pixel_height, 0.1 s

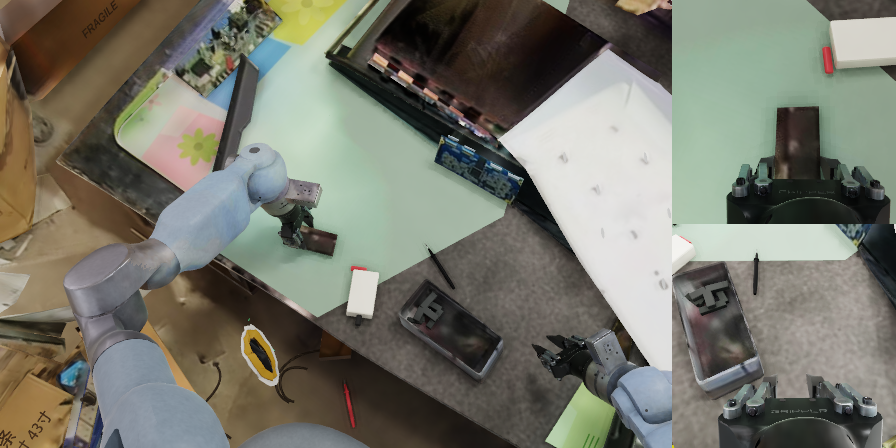R 394 1273 229, -24 87 44, 87 0 49, 32. L -61 1356 471, 25 97 -7, -26 -1 -97, 50. Camera 1669, 0 94 35, 100 0 0

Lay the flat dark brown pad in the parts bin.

R543343397500500500501 L307232346500500500485
